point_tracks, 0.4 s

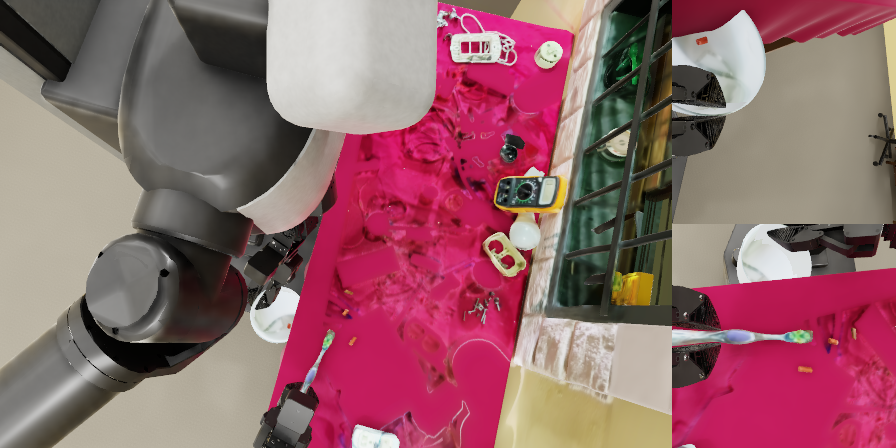R -62 323 885, 19 -23 95, 89 44 -8, 12. L -178 178 1007, -44 73 52, -82 -56 11, 5. Camera 967, 0 -18 -98
0: (286.1, 429.7, 0.771)
1: (297.2, 385.5, 0.887)
2: (311.8, 393.1, 0.884)
10: (275.8, 267.1, 0.944)
11: (251.4, 300.7, 1.008)
12: (260.5, 307.3, 1.005)

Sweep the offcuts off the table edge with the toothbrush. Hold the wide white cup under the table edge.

0: (336.8, 444.4, 0.767)
1: (342.7, 399.1, 0.882)
2: (352.2, 403.3, 0.881)
10: (278.9, 256.9, 0.948)
11: (255.4, 291.6, 1.012)
12: (262.6, 296.8, 1.010)
